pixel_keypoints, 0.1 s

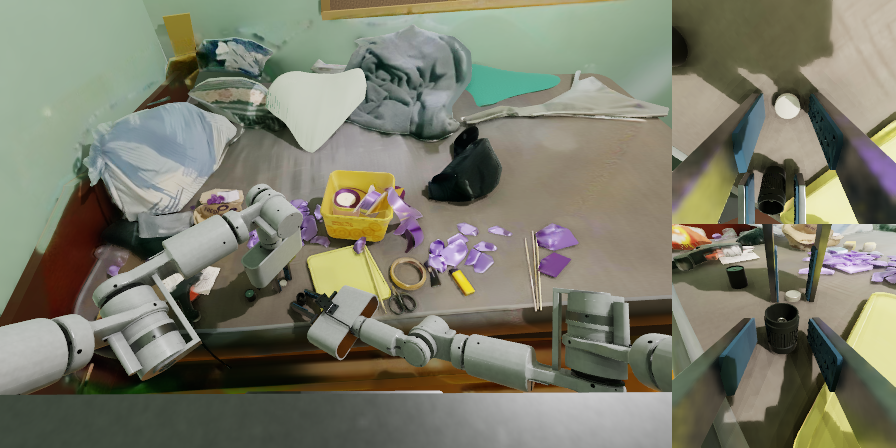R -84 196 816, -75 -15 64, 58 -62 52, 41. L -143 155 858, 1 65 76, 57 -63 53, 34. Base. Camera 765, -2 -65 -76

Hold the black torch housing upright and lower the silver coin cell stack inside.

R502638500461626502474603498 L440547500453576498441594503 B500500500
